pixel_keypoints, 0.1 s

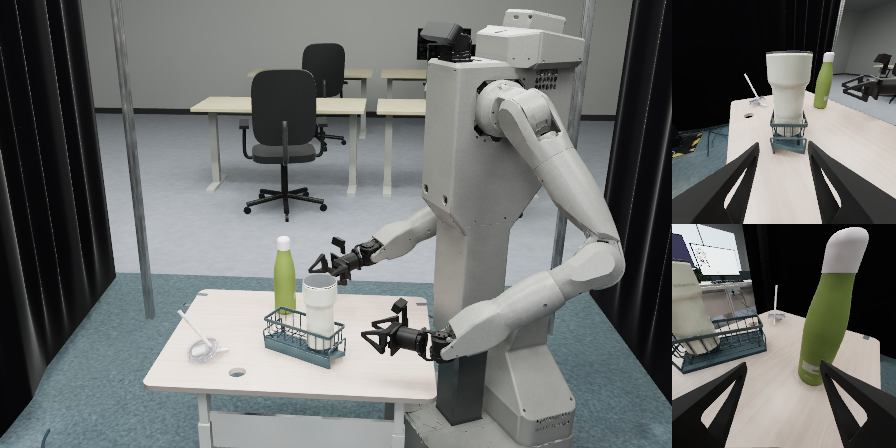R -54 167 2104, -81 31 -50, -58 -28 76, 89. L 93 287 1752, -86 -13 50, 51 -28 81, 58. Camera 1012, 0 -94 -34

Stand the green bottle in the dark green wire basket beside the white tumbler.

R512556507490583507472564513 L574672500542648502526668498
